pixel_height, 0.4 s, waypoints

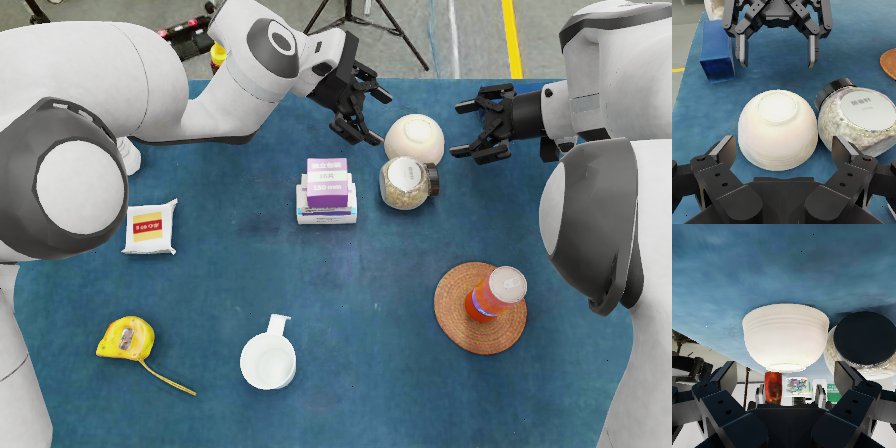R 222 754 490, -79 59 17, -21 0 -98, 85. L 87 750 509, 78 60 -16, -20 0 -98, 85. Camera 831, 0 93 38, 100 0 0

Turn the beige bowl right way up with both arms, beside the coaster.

R457130077500500500501 L384119077500499498500
